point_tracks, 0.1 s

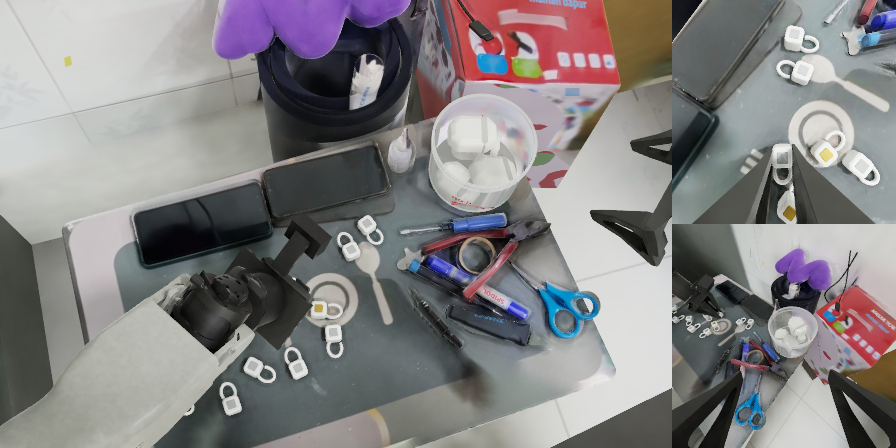R 294 -43 857, -70 -23 68, 55 -78 30, 89. L -54 78 1008, 33 -5 94, 74 63 -23, 18. Camera 984, 0 -36 -93
0: (743.0, 207.1, 0.776)
1: (598.5, 223.6, 0.841)
2: (645.7, 142.0, 0.874)
10: (248.8, 301.9, 0.895)
11: (303.2, 298.6, 1.004)
12: (280.0, 278.1, 1.012)

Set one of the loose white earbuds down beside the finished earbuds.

0: (743.7, 205.9, 0.776)
1: (599.3, 221.7, 0.841)
2: (647.0, 140.4, 0.873)
10: (248.0, 298.8, 0.887)
11: (299.8, 293.1, 0.997)
12: (282.1, 277.5, 1.004)
